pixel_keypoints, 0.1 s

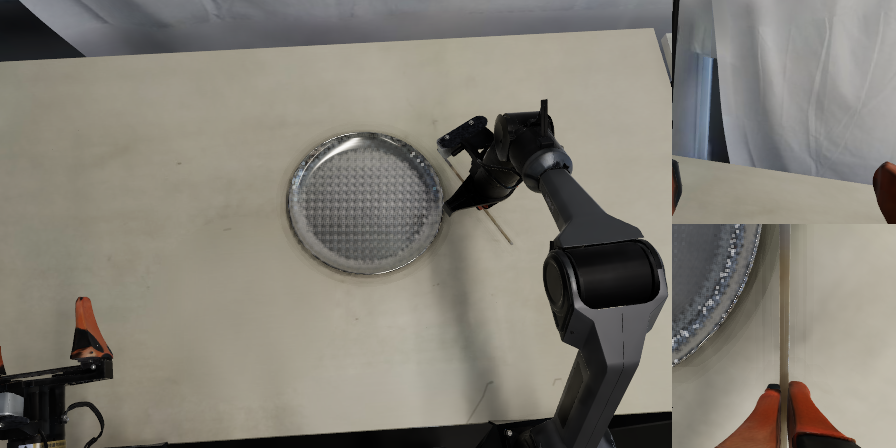R 229 -40 1002, -3 33 94, 84 -50 20, 4. L -339 105 710, -13 -96 26, 99 -15 -6, 100. Camera 982, 0 -36 -93

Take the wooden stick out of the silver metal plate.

R692411480663457485673451483 L203803500
